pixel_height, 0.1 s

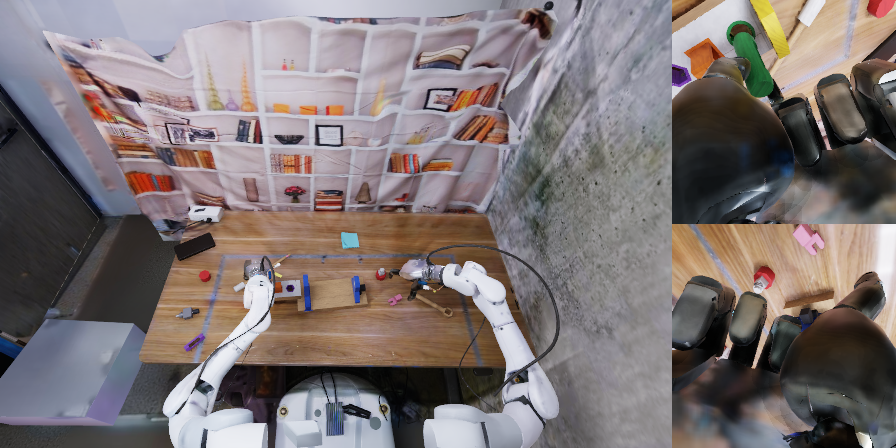R 265 1102 585, -30 94 -18, 52 0 -85, 91, tips 32 -116 241, 30 -226 240, 36 -146 143, 59 -145 137, 72 -151 119. L -248 1146 629, -10 99 -1, -49 -4 87, 17, tips -41 160 221, -43 193 222, -21 159 126, 2 160 127, 18 171 111. Camera 1289, 1 78 62, 100 -2 0

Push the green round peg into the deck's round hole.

R403287187500500500501t500499500i500501500m500500500 L265282140500499499483
